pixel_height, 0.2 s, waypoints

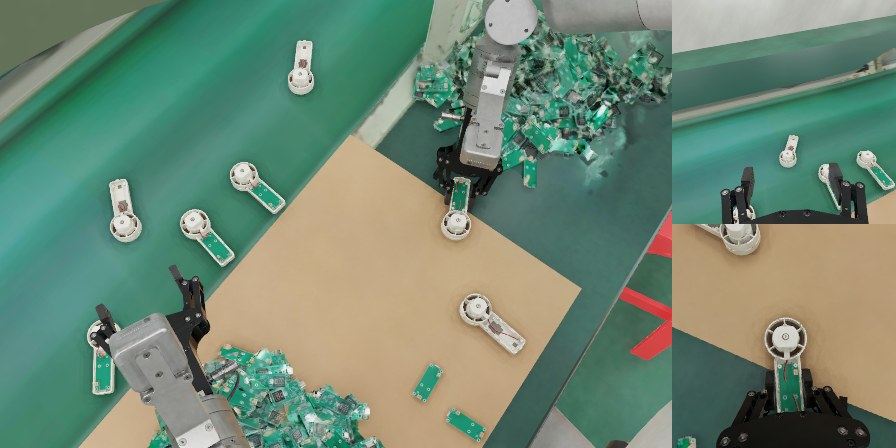R 177 786 371, -11 82 -57, -98 0 19, 25. L -191 589 163, -51 24 82, 85 2 52, 71. Camera 804, 0 92 38, 100 0 0

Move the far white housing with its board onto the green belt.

R461195018500500500488
